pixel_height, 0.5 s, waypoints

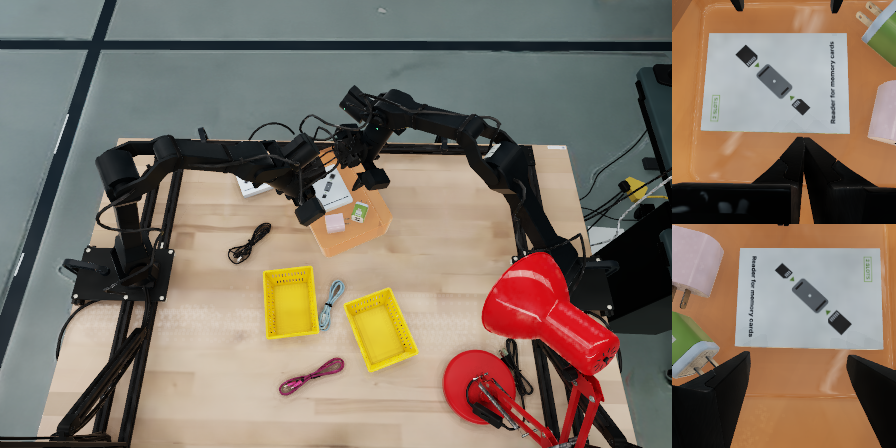R 34 976 602, -40 90 -18, -42 0 91, 61. L -62 975 543, 41 89 19, 42 0 -91, 0. Camera 1023, 0 90 43, 100 0 0

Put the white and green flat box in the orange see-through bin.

R351174054501501500501 L309194057500495501515
